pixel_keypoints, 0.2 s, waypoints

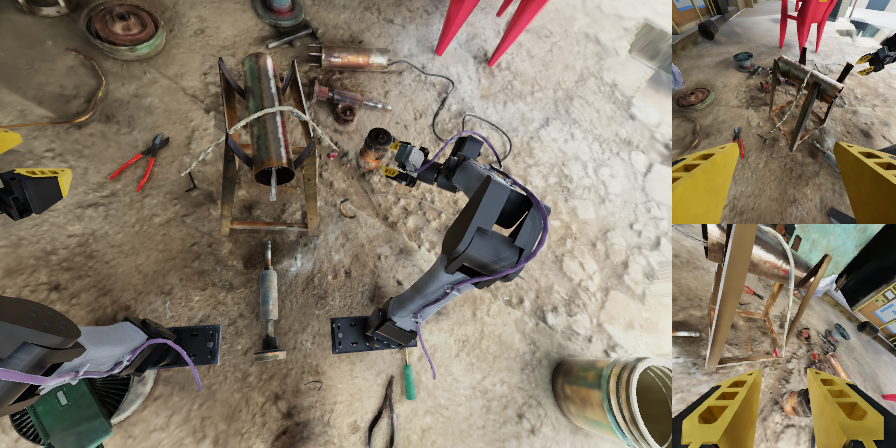R 136 -171 741, -84 -39 38, 36 -92 -15, 42. L -435 -98 411, 40 -50 77, 83 55 -8, 92. Camera 1025, 18 -35 -92

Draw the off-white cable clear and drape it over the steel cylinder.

done
